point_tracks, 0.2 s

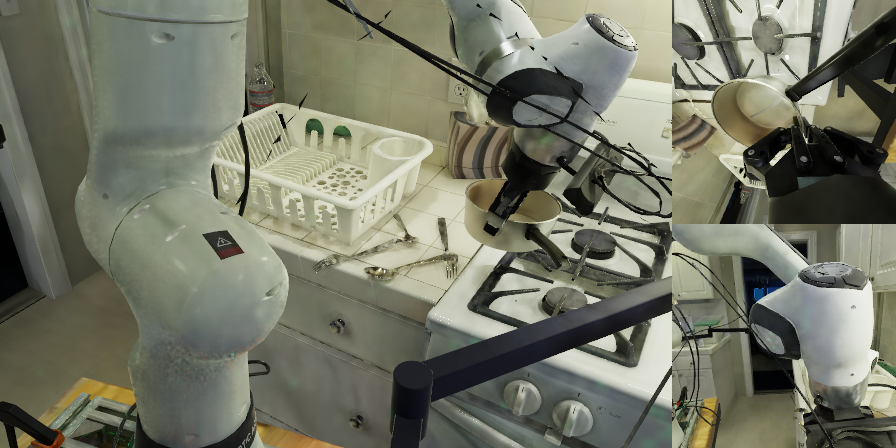R 245 1 928, -20 64 74, -57 54 -62, 7. Camera 628, 0 -85 -52
0: (527.8, 169.9, 0.839)
1: (497.8, 220.2, 0.937)
2: (490.6, 229.7, 0.920)

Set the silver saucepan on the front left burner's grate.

0: (552.5, 184.9, 0.829)
1: (520.8, 232.6, 0.928)
2: (515.1, 240.3, 0.916)
